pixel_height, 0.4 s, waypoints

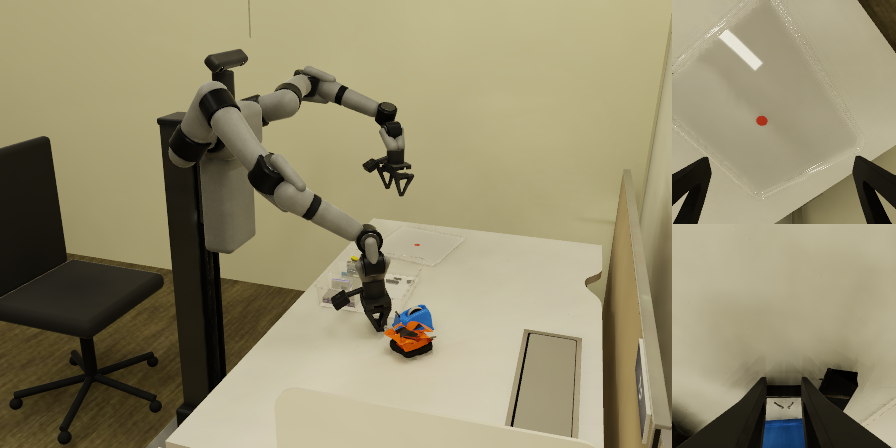R 108 837 1541, 13 99 3, -14 -1 99, 22. L 191 654 2123, 0 100 0, -42 0 91, 89. Camera 850, 0 34 94, 100 0 0

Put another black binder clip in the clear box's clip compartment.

R379321025500500500494 L395189196
